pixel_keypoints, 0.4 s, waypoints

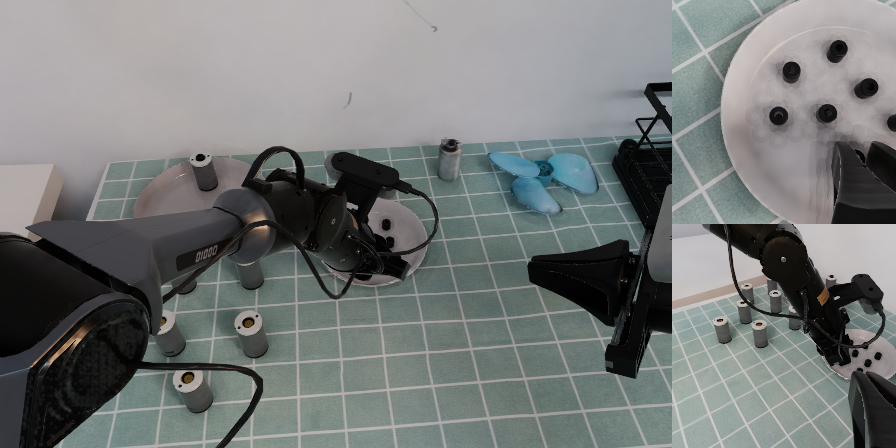R 172 38 459, -80 -12 59, 51 -65 56, 0. L 36 43 698, 30 26 92, 85 36 -38, 11. Camera 566, -5 -67 -74

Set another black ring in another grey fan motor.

R872613500706583500713558500 L496482447537529457518518454
